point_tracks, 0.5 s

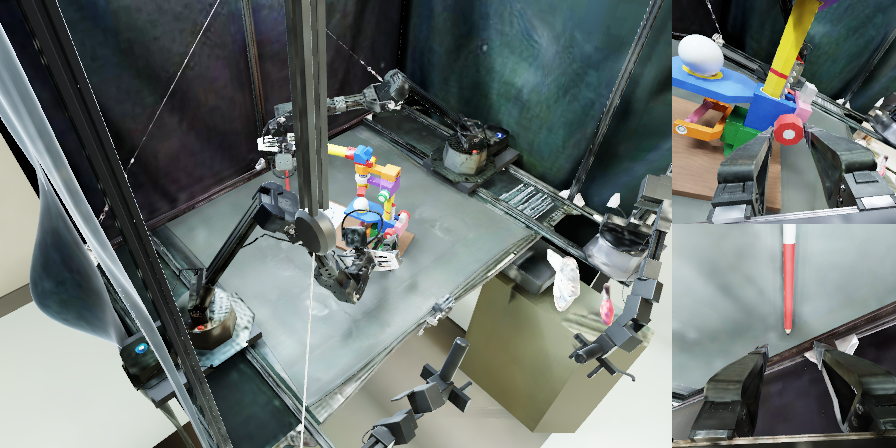R -160 -196 1548, -2 51 86, -99 8 -7, 46. L 138 33 1269, 50 -61 61, 77 0 -63, 30. Camera 1017, 0 -71 -71
0: (283.0, 137.1, 1.445)
1: (296.0, 161.4, 1.550)
2: (275.2, 162.9, 1.546)
10: (368.1, 267.6, 1.195)
11: (397.5, 236.8, 1.253)
12: (381.3, 236.5, 1.285)

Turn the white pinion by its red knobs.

0: (283.1, 137.1, 1.445)
1: (296.1, 161.5, 1.551)
2: (275.2, 162.9, 1.546)
10: (367.6, 265.4, 1.191)
11: (391.5, 233.6, 1.257)
12: (386.5, 235.9, 1.272)
